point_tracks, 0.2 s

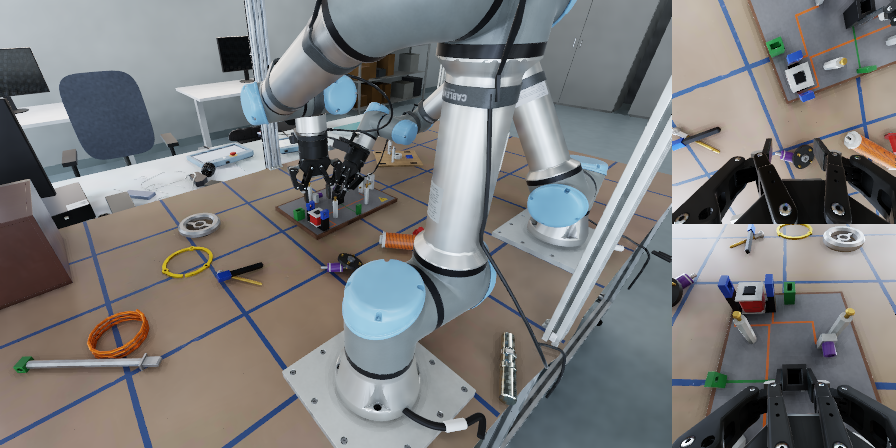R 9 -107 1151, -43 89 14, -64 -41 65, 31. L -49 -72 893, 6 88 47, 94 -21 27, 58. Camera 579, -1 -84 -54
0: (353.6, 161.8, 1.134)
1: (343.5, 195.9, 1.134)
2: (333.9, 190.8, 1.168)
10: (313.8, 153.8, 0.836)
11: (331.3, 194.7, 0.903)
12: (303.9, 199.9, 0.882)

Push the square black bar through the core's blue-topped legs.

0: (353.7, 161.8, 1.134)
1: (340.5, 194.3, 1.144)
2: (336.8, 192.3, 1.157)
10: (316.3, 154.4, 0.817)
11: (333.2, 196.2, 0.885)
12: (304.6, 200.6, 0.867)
